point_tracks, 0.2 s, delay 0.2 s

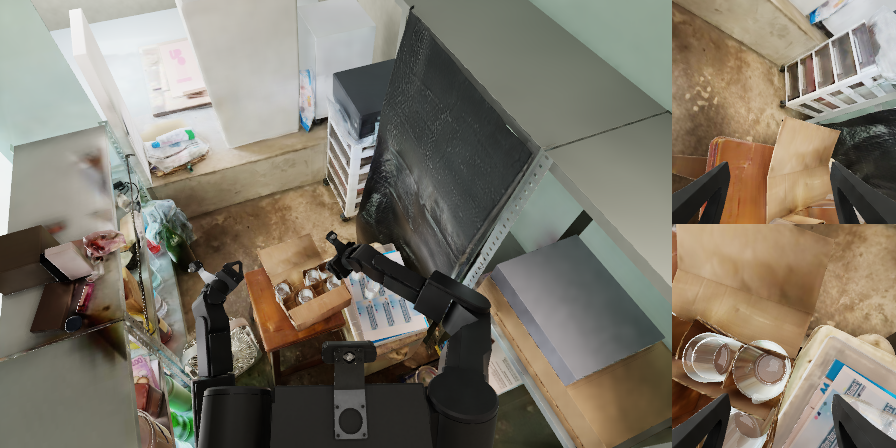R -2 122 1333, -48 15 87, 65 -61 46, 65. L -316 141 1271, 19 -45 87, 67 -58 -45, 66. Camera 1289, 2 -55 -84
0: (354.7, 259.1, 1.229)
1: (326.8, 270.6, 1.313)
2: (344.0, 253.3, 1.352)
10: (215.2, 293.4, 1.167)
11: (240.7, 262.4, 1.252)
12: (225.0, 277.3, 1.290)

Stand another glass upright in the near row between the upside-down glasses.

0: (359.1, 253.5, 1.223)
1: (330.2, 265.2, 1.307)
2: (347.3, 247.4, 1.346)
10: (215.2, 293.4, 1.166)
11: (240.7, 262.4, 1.252)
12: (224.9, 277.4, 1.291)
